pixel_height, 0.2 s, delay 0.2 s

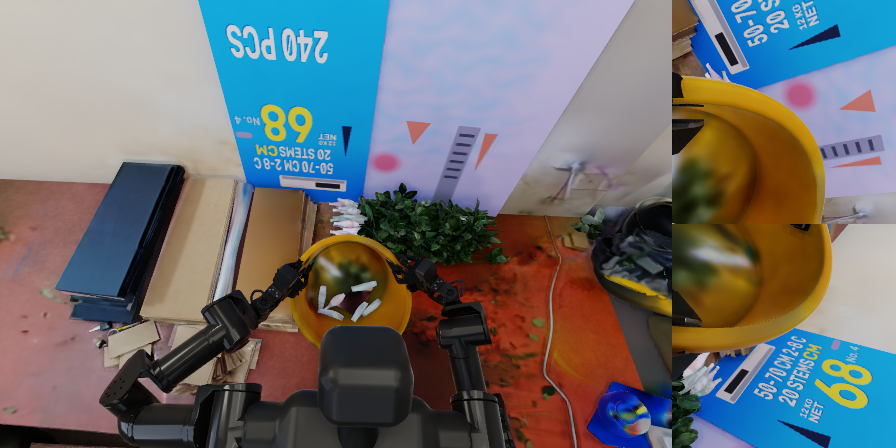R 185 1041 570, -67 25 70, 65 -25 72, 14. L -66 1038 554, 55 26 79, 76 25 -60, 9. Camera 1350, 1 83 56, 100 -2 0

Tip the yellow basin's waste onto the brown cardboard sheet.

R393264310523500501486 L308268312524500501491
